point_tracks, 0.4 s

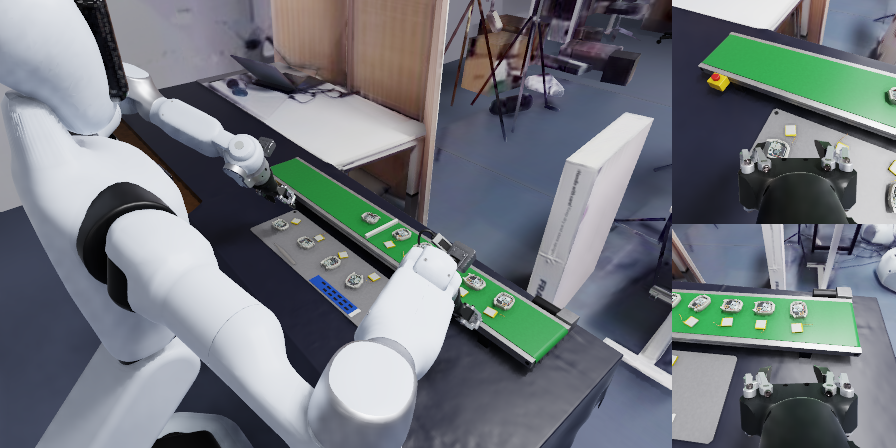R 269 199 981, 42 40 81, 71 41 -57, 65. L -156 -60 1368, 24 37 90, 90 26 -35, 70. Camera 854, 1 -82 -58
0: (448.6, 302.3, 0.883)
1: (444.3, 306.3, 1.005)
2: (478.7, 327.4, 0.957)
10: (269.1, 186.4, 1.261)
11: (297.0, 207.8, 1.353)
12: (271.2, 200.4, 1.384)

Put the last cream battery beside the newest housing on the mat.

done
